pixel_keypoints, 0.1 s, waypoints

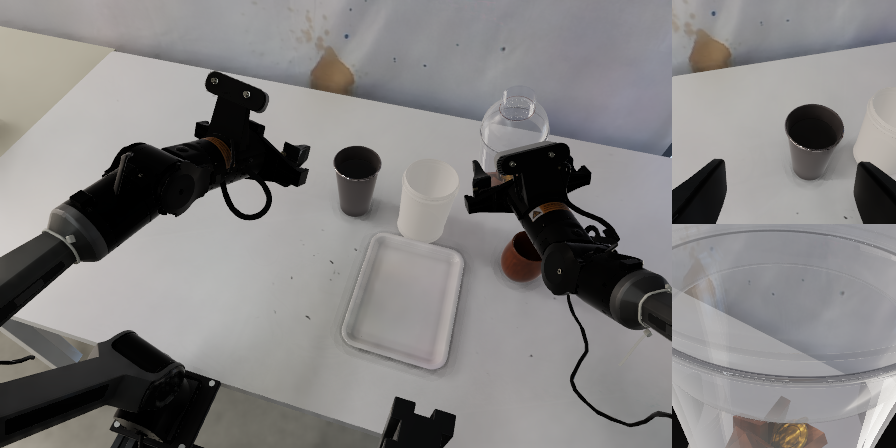R 254 -92 679, -8 -64 77, 96 -24 -11, 84. L -78 -113 639, 45 -31 84, 85 44 -29, 70. Camera 727, 0 -60 -80

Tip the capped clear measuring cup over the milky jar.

R701458636673393621733371570 L387400496471393494416354496
